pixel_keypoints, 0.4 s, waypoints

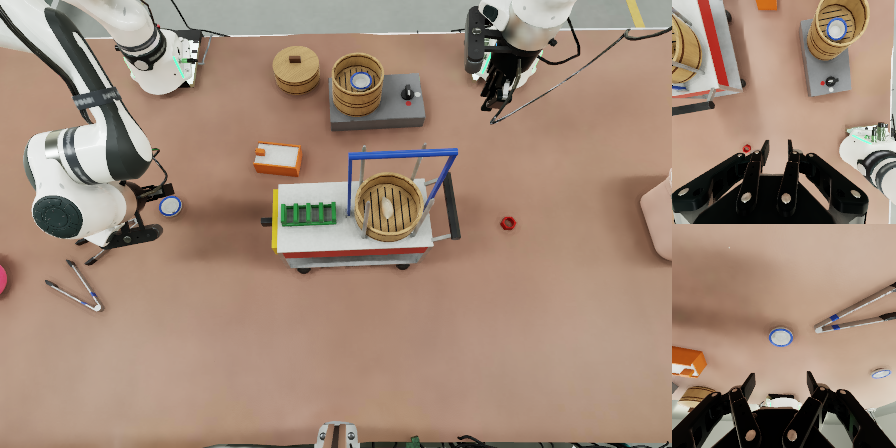R -457 -77 908, -9 -19 98, -98 21 -5, 84. L 322 -265 787, 2 33 95, 13 -94 32, 34. Camera 933, -2 -35 -94

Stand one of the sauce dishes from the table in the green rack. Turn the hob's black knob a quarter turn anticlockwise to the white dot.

R310471561347450553305467550 L645238583631285571621313572
